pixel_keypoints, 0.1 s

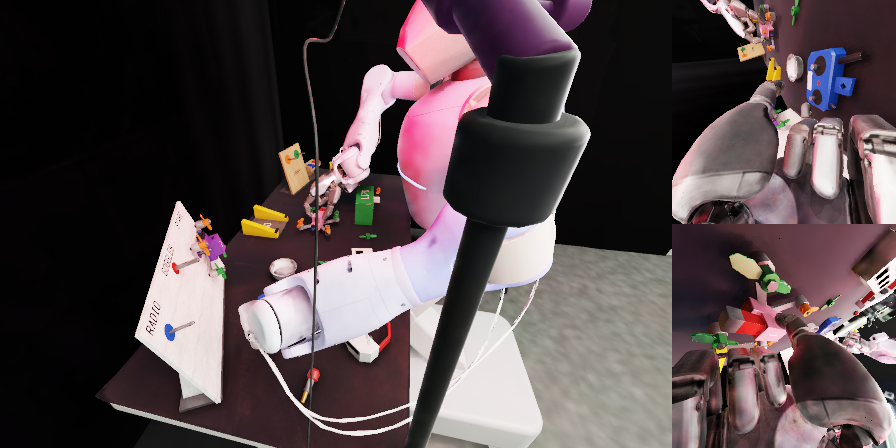R -60 -27 1025, -10 97 24, 95 17 -28, 27, tips -51 -71 199, -48 -107 199, -28 -74 101, -8 -76 93, 11 -84 84. L -133 161 655, 21 -8 97, -68 70 21, 41, tips -51 70 197, -49 121 196, -28 79 96, -7 80 91, 13 87 82. Camera 597, 0 -83 -55

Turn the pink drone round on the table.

R486437502479488500488490503t500500500 L414635500434623496451600500t500500500i500499500
